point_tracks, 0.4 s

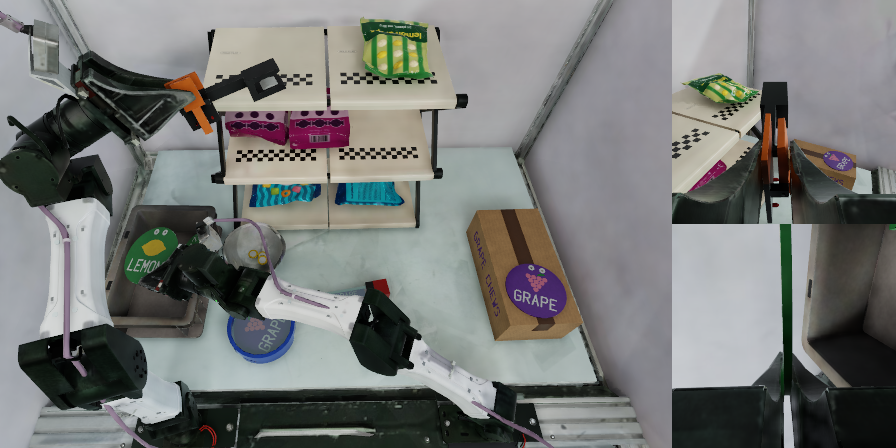R -380 111 827, -87 -19 46, 33 48 82, 3. L -208 -177 541, 86 -51 -9, 36 71 -60, 17. Camera 925, 1 -56 -83
0: (189.5, 295.1, 0.772)
1: (143.8, 276.9, 0.818)
2: (151.7, 281.0, 0.836)
10: (105.7, 138.3, 0.552)
11: (180.9, 97.8, 0.530)
12: (177.2, 83.4, 0.552)

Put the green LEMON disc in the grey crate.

0: (186.3, 300.7, 0.787)
1: (141.3, 285.4, 0.834)
2: (148.2, 289.0, 0.850)
10: (105.7, 138.3, 0.552)
11: (180.0, 94.4, 0.535)
12: (178.1, 86.6, 0.547)
